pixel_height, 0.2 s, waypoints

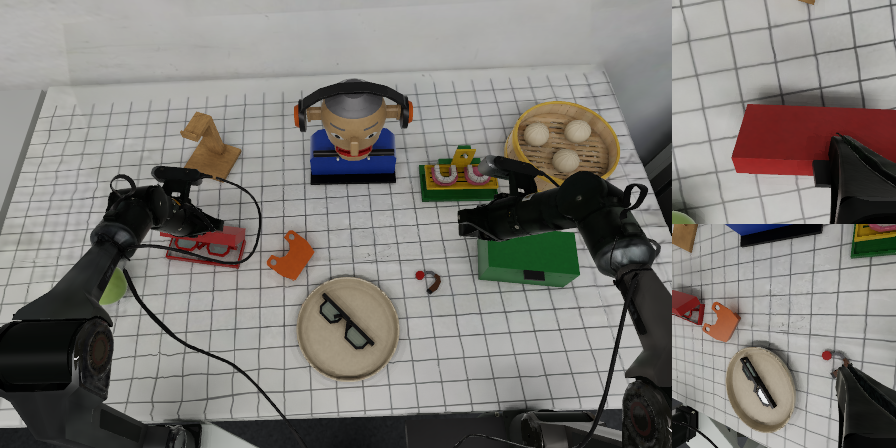R 198 677 319, -47 85 24, 88 46 9, 0. L -291 771 376, 4 95 31, 99 1 -15, 0. Camera 857, -3 90 44, 100 3 0

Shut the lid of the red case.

R466228180500501500500 L196243065498497498500
